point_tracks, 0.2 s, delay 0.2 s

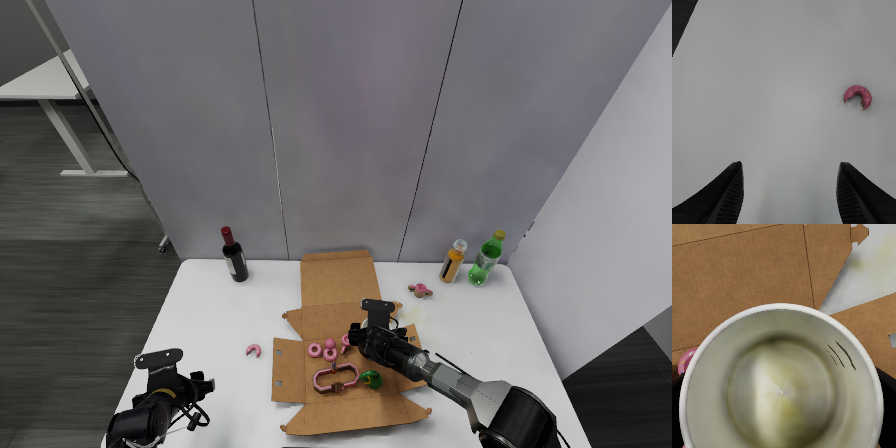R 107 293 860, 7 22 97, 99 9 -9, 87. L -320 336 690, -13 16 98, 98 -14 16, 52. Camera 945, 1 -71 -71
0: (379.0, 339.7, 0.743)
1: (356.1, 331.5, 0.864)
2: (396.4, 336.4, 0.855)
10: (164.9, 402.8, 0.573)
11: (204.0, 377.4, 0.696)
12: (168.7, 384.8, 0.685)

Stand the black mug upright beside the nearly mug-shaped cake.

0: (375.2, 344.1, 0.738)
1: (355.6, 332.4, 0.861)
2: (391.8, 338.0, 0.851)
10: (164.9, 402.9, 0.573)
11: (203.8, 377.6, 0.696)
12: (168.9, 385.0, 0.685)
